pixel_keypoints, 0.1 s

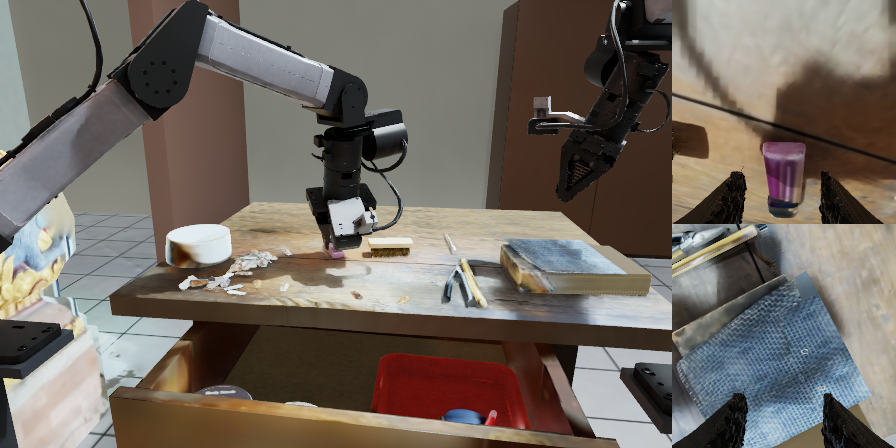R 343 -50 709, -31 84 45, 55 -23 81, 39. L 4 28 808, -4 83 56, -97 10 -22, 39. Camera 287, 0 -96 -29

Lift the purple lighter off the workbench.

R776336500727455497733445502 L506446511487540510518536509
